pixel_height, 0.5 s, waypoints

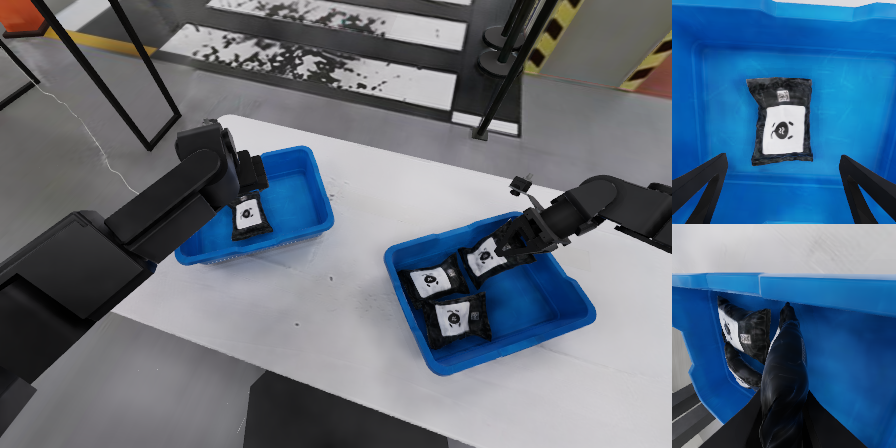R 317 519 237, -56 81 -17, 78 59 23, 20. L -200 487 351, -6 97 22, 95 -1 32, 88. Base. Camera 600, 0 87 50, 100 0 0

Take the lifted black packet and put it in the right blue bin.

R504251080500500499540 L236192112501500500502 B500500500
